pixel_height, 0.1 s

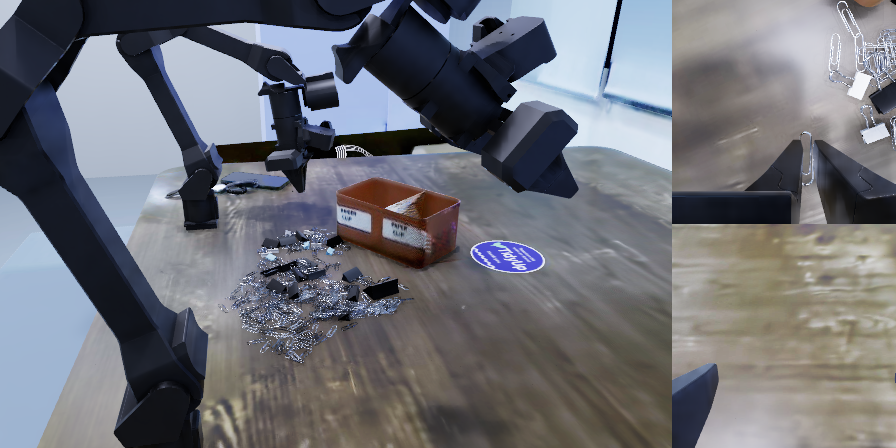R 181 144 456, 77 62 15, 19 1 -98, 86. L -73 352 1007, 15 99 -4, -21 0 -98, 4. Camera 435, 0 40 92, 100 0 0

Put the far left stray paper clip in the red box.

R536170291 L301185085500500500496
